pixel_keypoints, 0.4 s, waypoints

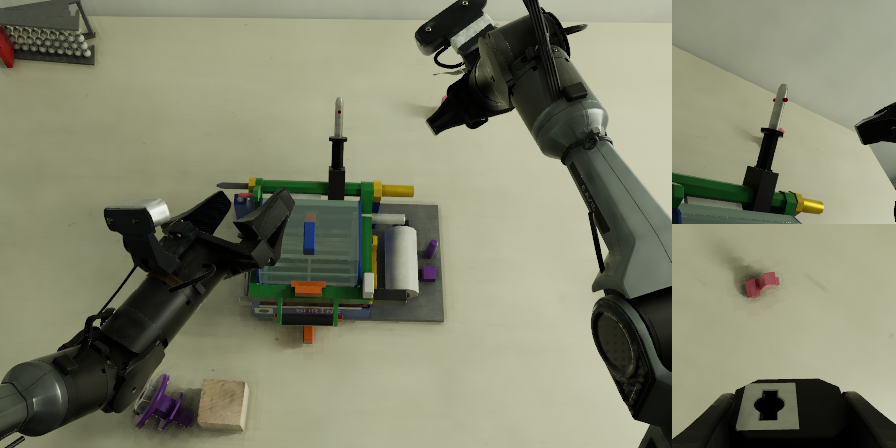R 174 -152 809, 7 -3 100, 83 -55 -7, 45. L -92 -21 719, 51 -68 52, 72 0 -70, 99. Camera 849, 4 -42 -91

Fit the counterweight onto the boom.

R559259491542260486559256491 L338598502449470500375473503
